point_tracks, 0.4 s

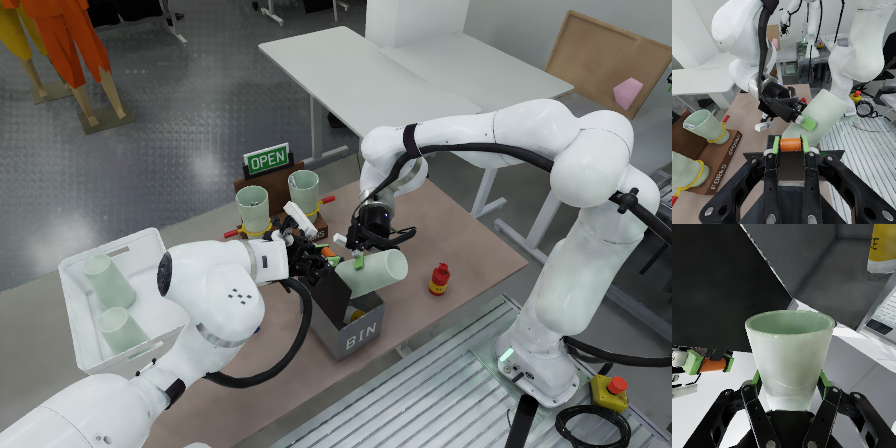R 82 112 900, -8 80 -59, 77 43 47, 77. L -17 67 870, 71 -3 70, 58 58 -57, 31. Camera 982, 1 -70 -72
0: (375.4, 230.8, 0.971)
1: (357.2, 267.0, 0.877)
2: (389.7, 283.5, 0.923)
10: (282.5, 260.7, 0.786)
11: (335.1, 263.4, 0.856)
12: (321.3, 248.1, 0.885)

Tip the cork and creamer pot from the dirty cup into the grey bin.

0: (375.2, 227.0, 0.963)
1: (363.7, 266.5, 0.878)
2: (383.1, 276.4, 0.905)
10: (282.5, 260.7, 0.786)
11: (330.9, 258.6, 0.865)
12: (325.4, 252.6, 0.876)
